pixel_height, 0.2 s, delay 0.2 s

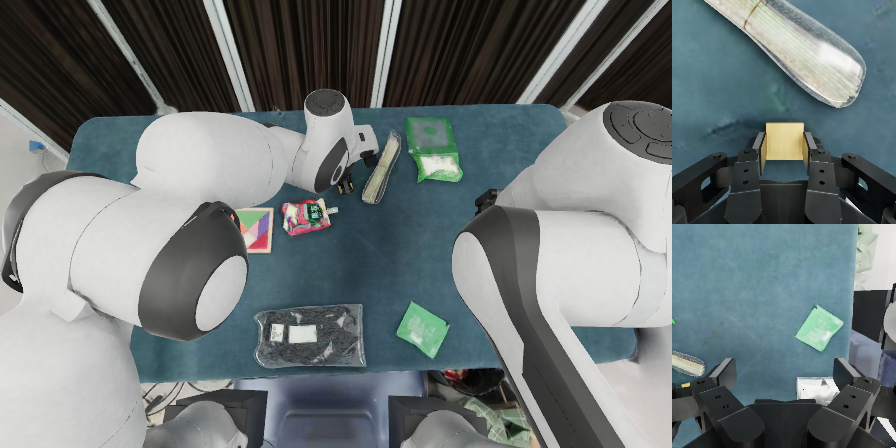R 232 550 160, -1 100 0, 0 0 -100, 85. L 27 829 431, 13 99 3, 25 0 -97, 31. Camera 851, 1 93 36, 100 -1 0

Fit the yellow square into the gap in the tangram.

L343181041499498500469
